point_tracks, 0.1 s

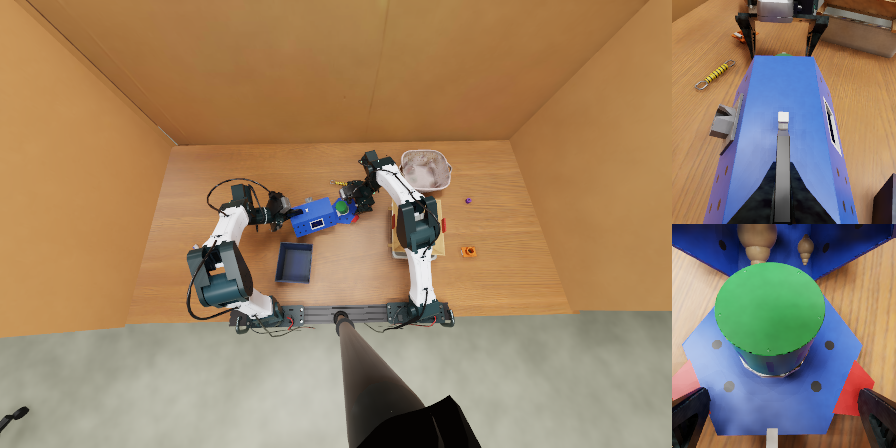R 65 -82 941, -48 44 76, -33 -89 31, 92. L -149 -39 830, 83 -9 55, 33 88 -35, 6. Camera 896, 0 -35 -94
0: (369.4, 187.5, 0.850)
1: (356.9, 216.0, 0.924)
2: (347.2, 192.3, 0.958)
10: (261.3, 215.8, 0.764)
11: (295.8, 216.4, 0.825)
12: (293.9, 210.2, 0.834)

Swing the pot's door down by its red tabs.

0: (370.4, 190.9, 0.879)
1: (357.0, 219.1, 0.943)
2: (347.3, 196.1, 0.981)
10: (261.3, 215.8, 0.764)
11: (295.6, 215.7, 0.826)
12: (294.1, 210.9, 0.833)
